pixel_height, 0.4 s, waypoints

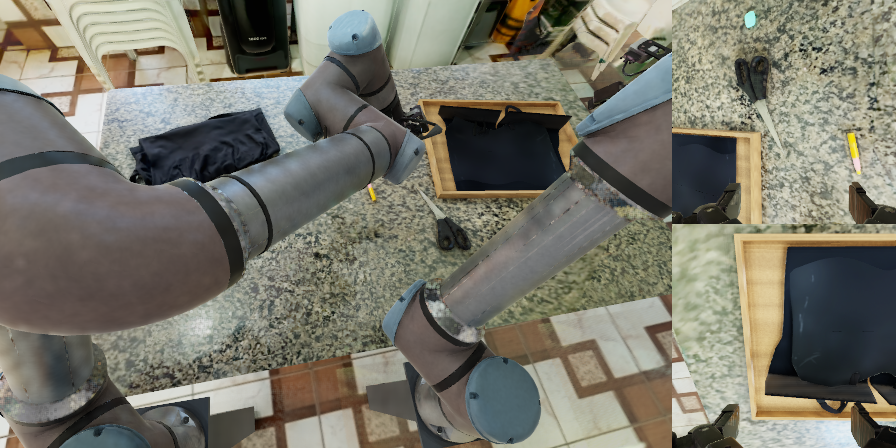R 716 572 647, -3 91 42, -100 0 -6, 88. L 180 595 497, 44 90 5, -90 44 -3, 88. Camera 777, 6 89 45, 100 -7 0

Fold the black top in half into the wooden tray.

R605106204500500500500 L396149180499500501499
